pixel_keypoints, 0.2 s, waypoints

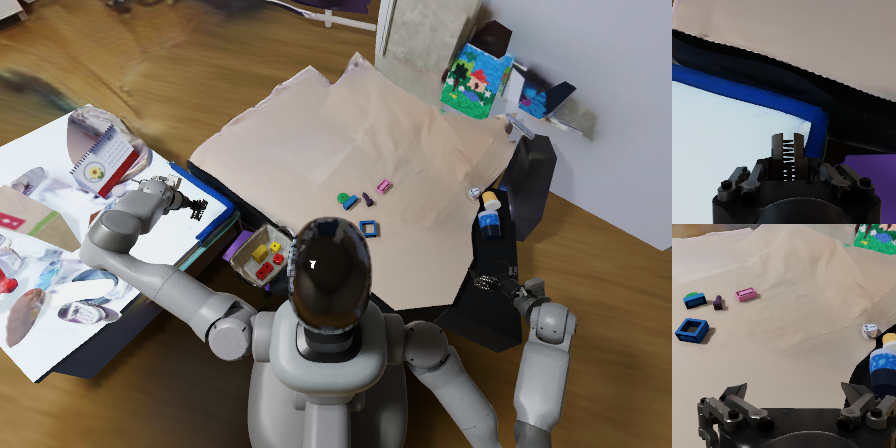R 468 130 1188, -24 -39 89, 96 -25 15, 97. L -532 -69 1461, 12 8 99, 95 27 -14, 35. Camera 1301, 2 -48 -88

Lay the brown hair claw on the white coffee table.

L333473516353480516349477513
